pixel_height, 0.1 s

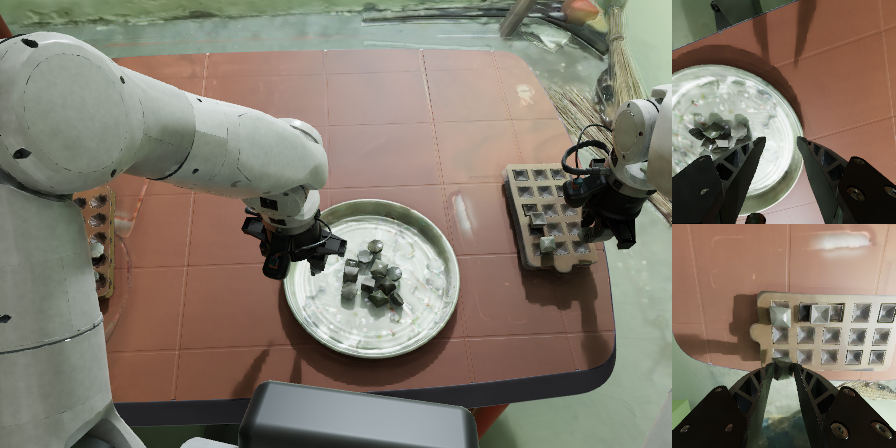R 407 775 455, 0 100 0, -5 0 100, 24. L -55 774 397, 0 100 0, -96 0 27, 39. Camera 856, 0 85 52, 100 0 0

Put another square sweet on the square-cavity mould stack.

R592233081500500500476 L334270078500520500501
